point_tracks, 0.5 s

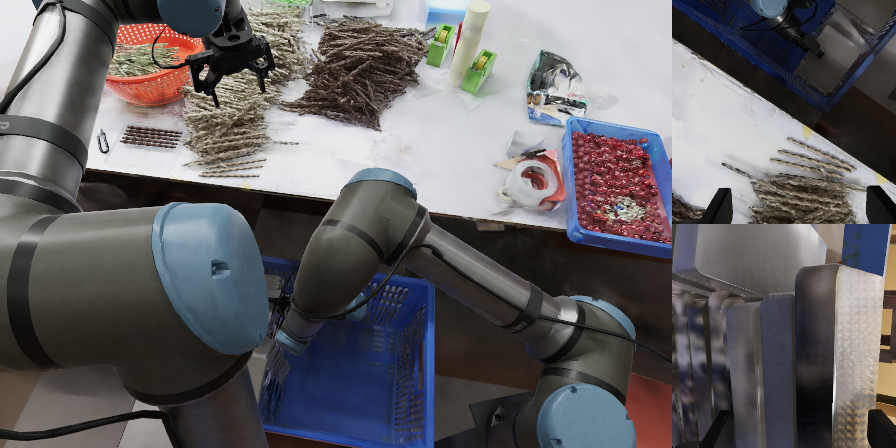R -201 240 1231, -84 10 54, -50 -54 -68, 87. L -185 -244 790, 0 53 85, -90 37 -23, 88. Camera 844, 0 -52 -85
0: (300.5, 304.3, 1.166)
1: (279.5, 311.1, 1.267)
2: (257.7, 296.7, 1.195)
10: (225.6, 40.8, 0.688)
11: (212.8, 105.9, 0.777)
12: (266.1, 89.1, 0.802)

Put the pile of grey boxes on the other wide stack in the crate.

0: (306.8, 303.0, 1.147)
1: (281.6, 308.5, 1.243)
2: (262.1, 293.6, 1.165)
10: (225.7, 40.8, 0.688)
11: (212.8, 105.9, 0.777)
12: (266.1, 89.1, 0.802)
